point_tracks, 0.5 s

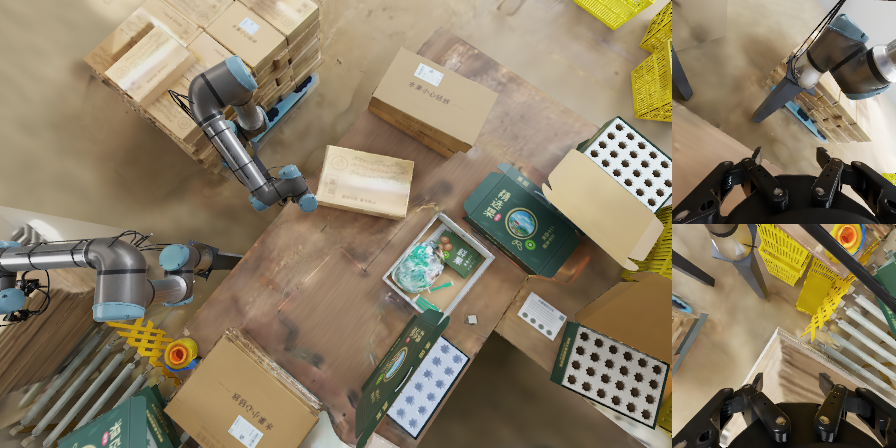R -1149 290 1040, -12 20 97, -9 97 -21, 87. L -213 -202 1325, -34 -40 85, 14 -92 -37, 87. Camera 1547, 0 -16 -99
0: (8.3, 301.0, 0.924)
1: (45.6, 284.4, 1.052)
2: (36.9, 312.8, 1.029)
10: (298.2, 190.3, 1.222)
11: (293.9, 172.7, 1.305)
12: (292.2, 193.6, 1.345)

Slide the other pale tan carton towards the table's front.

0: (8.3, 301.0, 0.924)
1: (45.6, 284.4, 1.051)
2: (36.8, 312.8, 1.029)
10: (348.4, 161.6, 1.201)
11: (333.0, 156.8, 1.302)
12: (344.0, 176.2, 1.324)
